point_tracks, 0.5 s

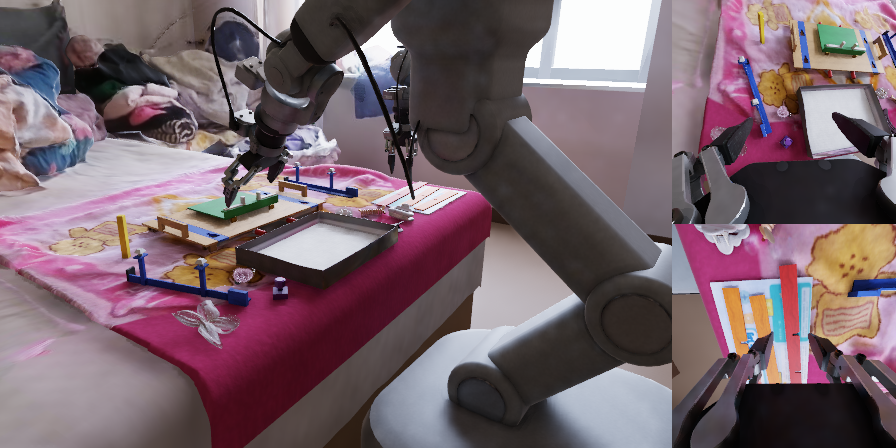R 188 -154 1584, -4 95 32, -79 -22 58, 51. L -155 -52 957, -34 61 72, 60 -44 66, 100. Camera 466, 0 -94 -33
0: (402.6, 131.5, 1.546)
1: (409.8, 174.1, 1.564)
2: (389.4, 170.1, 1.605)
10: (266.1, 147.4, 0.871)
11: (272.2, 181.8, 0.997)
12: (224.4, 209.2, 0.917)

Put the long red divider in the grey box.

0: (399.4, 133.9, 1.552)
1: (408.5, 175.8, 1.573)
2: (387.5, 172.7, 1.609)
10: (266.2, 147.6, 0.871)
11: (272.2, 181.9, 0.997)
12: (224.5, 209.4, 0.917)
